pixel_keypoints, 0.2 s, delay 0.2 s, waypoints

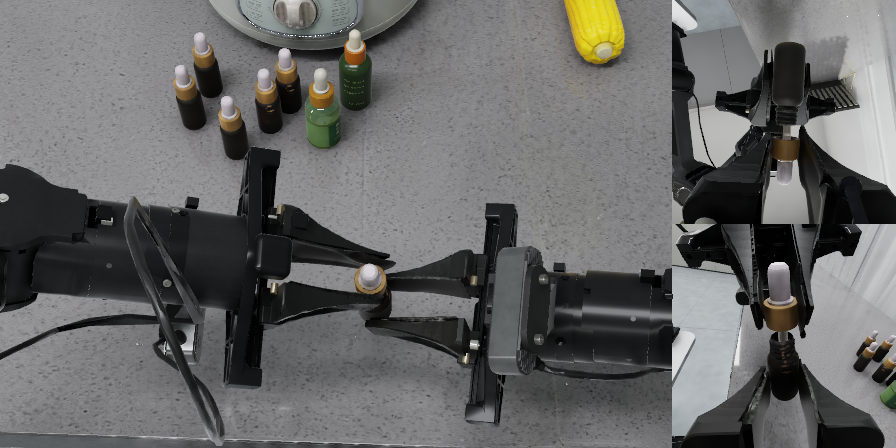R 35 54 608, -94 -3 34, 14 -94 30, 21. L 16 35 556, 95 14 27, 6 -95 29, 19. Camera 690, -2 -51 -86

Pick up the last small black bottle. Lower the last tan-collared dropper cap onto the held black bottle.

R731640499549651502554585497 L342553531529566523526625529
